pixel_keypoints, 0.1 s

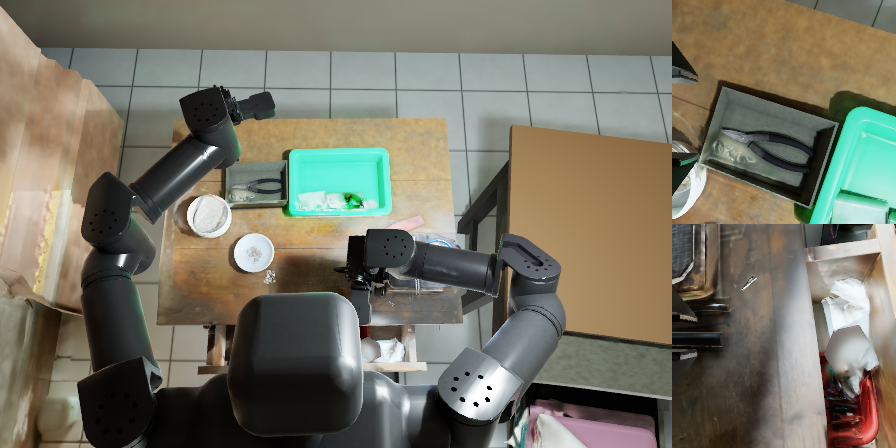R 90 141 1244, 20 31 93, -97 -4 22, 18. L -255 -173 1195, -1 30 96, 35 90 -27, 50. Camera 1259, 1 -30 -95

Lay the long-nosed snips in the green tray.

R529569508541586508529585507 L383356500399413499390371501
